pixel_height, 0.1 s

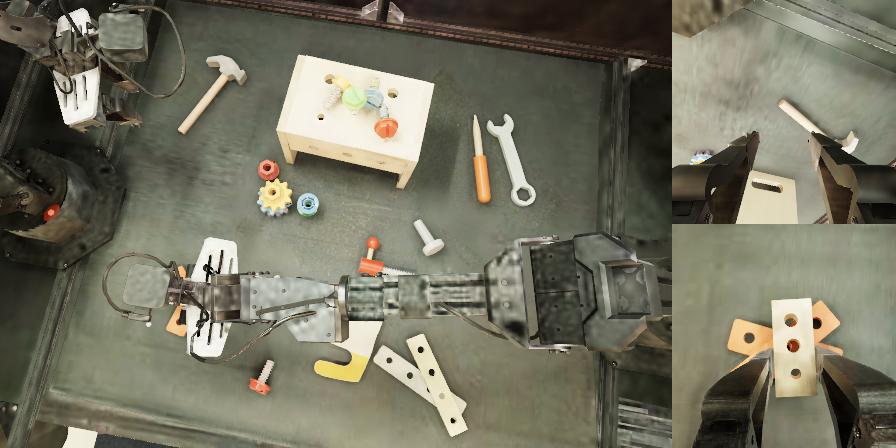R -219 651 36, -62 78 6, 9 0 100, 30. L -299 579 312, 30 95 6, -18 0 98, 42. Camera 695, 0 98 22, 100 0 0

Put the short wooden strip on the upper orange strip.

R182298060500499503470 L133103115500500500499
